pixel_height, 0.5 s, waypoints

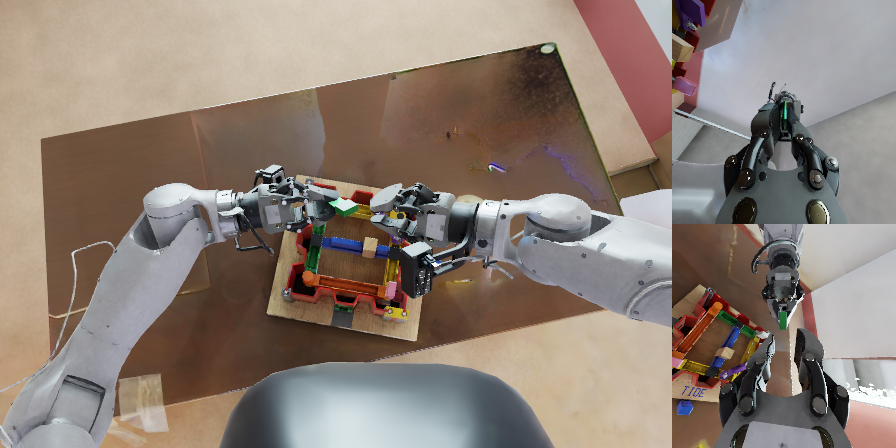R 60 696 225, -91 33 26, -10 -76 64, 28. L -6 736 256, 99 0 14, -10 -75 65, 3. Camera 1005, 0 96 28, 100 0 0

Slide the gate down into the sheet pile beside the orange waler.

R362211301500499500498 L332199269500500500497
